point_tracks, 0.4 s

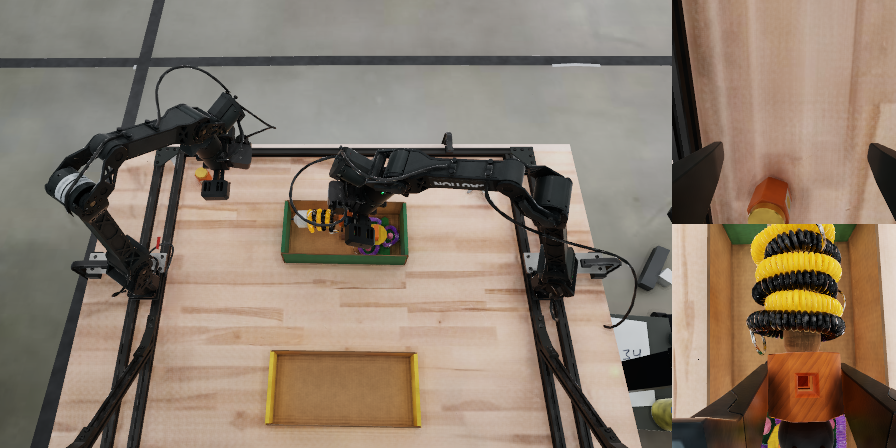R 23 -15 1023, -41 36 84, 3 -91 41, 36. L -267 -124 1119, 7 30 95, -1 95 -30, 79. Camera 1047, -1 -41 -91
0: (371.6, 195.6, 0.922)
1: (346.0, 228.9, 1.011)
2: (346.6, 206.5, 1.034)
10: (211.0, 151.8, 1.005)
11: (225.7, 192.5, 1.104)
12: (229.0, 155.5, 1.134)

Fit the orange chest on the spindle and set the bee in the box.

0: (371.6, 195.6, 0.922)
1: (346.2, 221.6, 1.019)
2: (346.4, 213.5, 1.027)
10: (184.6, 140.2, 1.036)
11: (197.5, 184.9, 1.126)
12: (203.1, 150.4, 1.166)
